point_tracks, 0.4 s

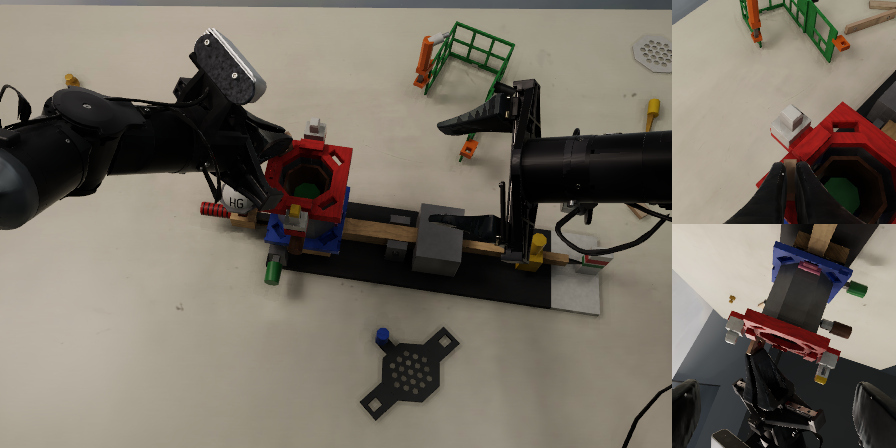R 109 -48 584, -82 -2 57, -11 98 -14, 86. L -62 -88 637, 62 -11 78, 58 73 -36, 6. Camera 705, 1 -44 -90
0: (580.8, 169.5, 0.516)
1: (454.3, 121.0, 0.592)
2: (444.5, 228.3, 0.577)
10: (183.2, 140.3, 0.544)
11: (283.5, 148.2, 0.633)
12: (269.8, 131.1, 0.642)

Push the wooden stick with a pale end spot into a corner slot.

0: (580.9, 169.5, 0.516)
1: (454.2, 121.1, 0.592)
2: (444.6, 228.6, 0.577)
10: (183.9, 141.2, 0.544)
11: (288.0, 153.8, 0.630)
12: (266.4, 127.0, 0.644)
